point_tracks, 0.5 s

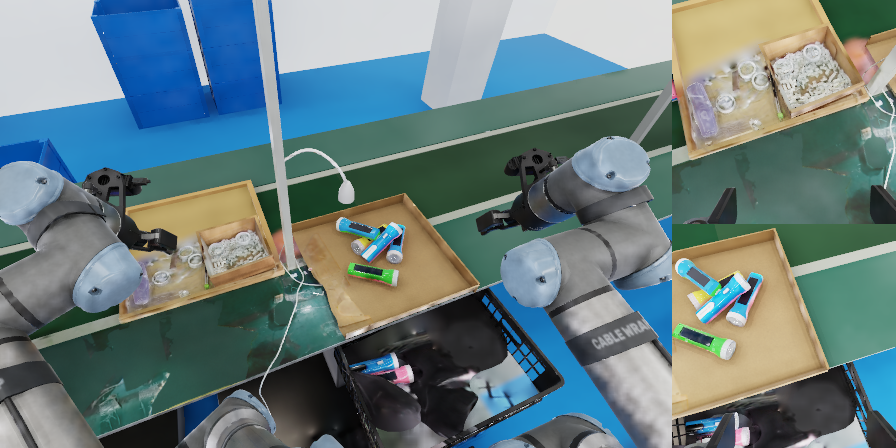R 353 11 756, -3 29 96, 100 -8 5, 88. L -374 54 707, -3 30 95, 100 -4 4, 88. Camera 962, 1 -70 -72
0: (533.3, 210.5, 0.641)
1: (477.3, 231.0, 0.753)
2: (526.4, 226.9, 0.759)
10: (114.1, 234.7, 0.593)
11: (175.9, 249.8, 0.709)
12: (120.8, 252.1, 0.705)

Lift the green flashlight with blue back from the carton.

0: (454.7, 184.0, 0.809)
1: (416.9, 214.0, 0.903)
2: (451.0, 200.4, 0.934)
